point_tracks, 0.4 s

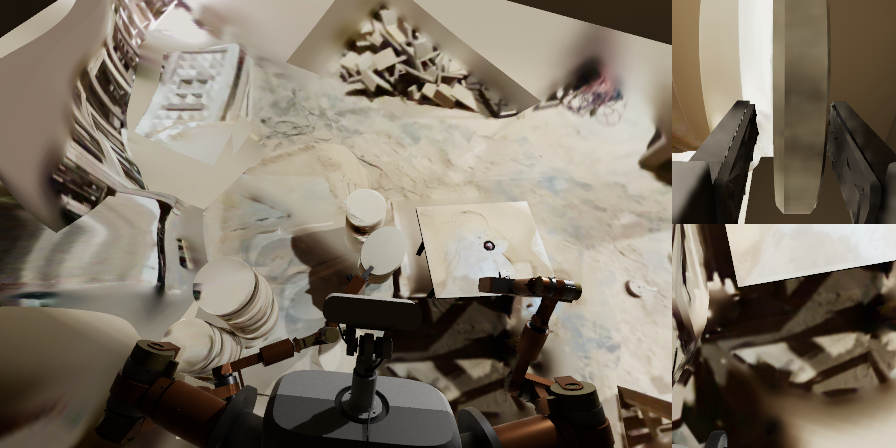R 518 210 1225, -1 19 98, 99 11 -1, 84. L 124 171 1366, 58 -70 41, 2 -49 -87, 23. Camera 1495, 2 -50 -87
0: (511.9, 287.2, 1.108)
1: (478.7, 286.4, 1.226)
2: (510.5, 289.9, 1.225)
10: (351.3, 296.8, 1.317)
11: (370.5, 268.8, 1.348)
12: (369.3, 273.2, 1.385)

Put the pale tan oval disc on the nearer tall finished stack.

10: (350.5, 297.9, 1.315)
11: (369.9, 269.0, 1.339)
12: (368.3, 275.0, 1.390)
